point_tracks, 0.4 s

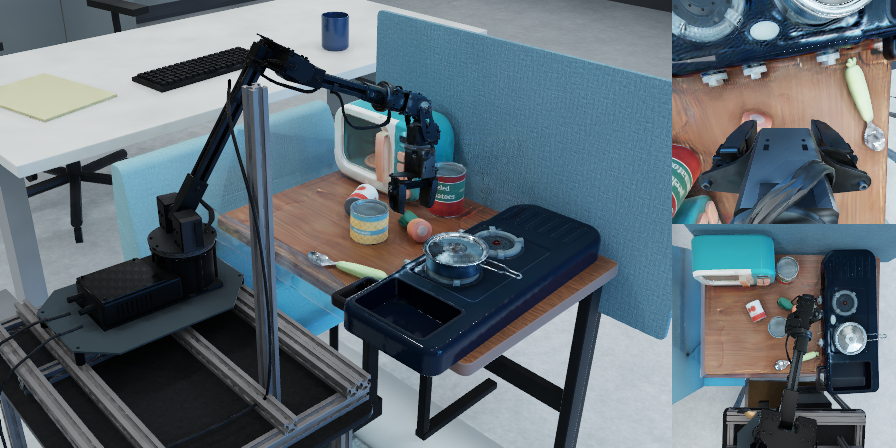R 127 -35 1334, -2 96 28, -81 15 -56, 51. Camera 693, 0 -88 -48
0: (416.3, 131.2, 1.300)
1: (428.7, 200.1, 1.354)
2: (396.0, 205.7, 1.314)

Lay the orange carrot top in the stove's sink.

0: (425.3, 129.7, 1.331)
1: (436.8, 199.4, 1.376)
2: (403.0, 202.1, 1.339)
